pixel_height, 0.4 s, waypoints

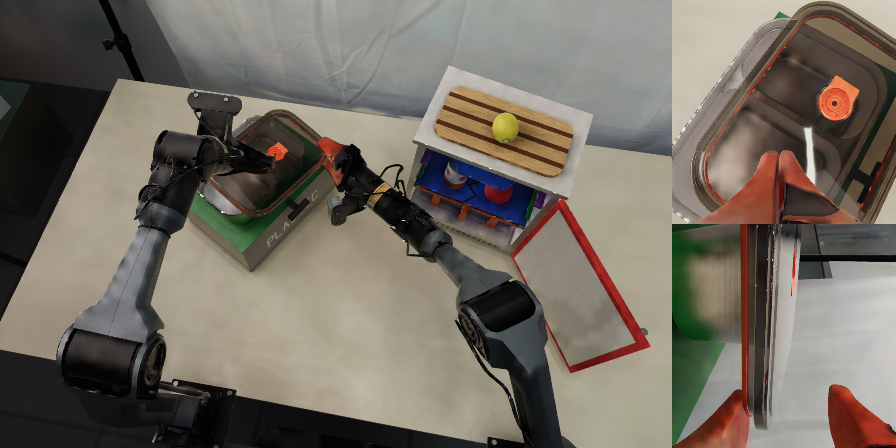R -20 785 524, -72 0 70, 0 -100 0, 44. L -174 700 463, 9 83 56, 99 1 -17, 0. Camera 970, 0 90 43, 100 0 0

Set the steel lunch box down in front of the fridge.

R332174180498504498499 L235154271
